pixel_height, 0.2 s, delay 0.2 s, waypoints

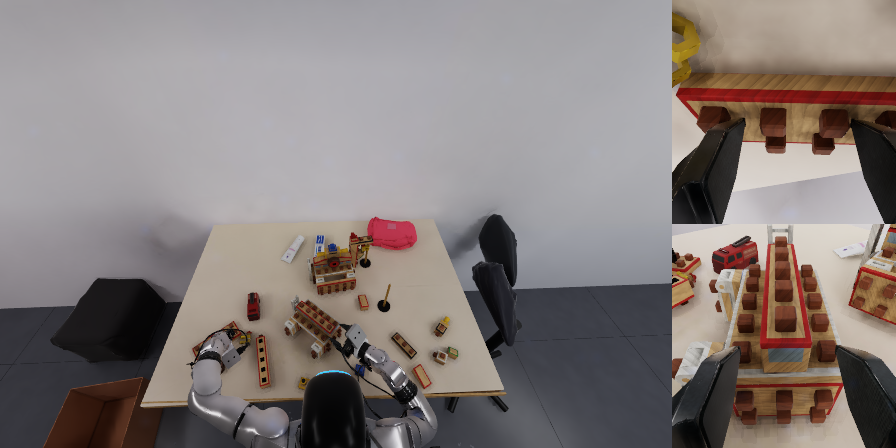R 9 888 355, -76 25 60, 62 0 79, 52. L -403 976 364, -31 87 39, -77 2 -64, 60. Camera 1004, 0 72 70, 100 -1 0

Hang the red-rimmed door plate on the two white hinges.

R337333116500500499501 L221341029499499501440
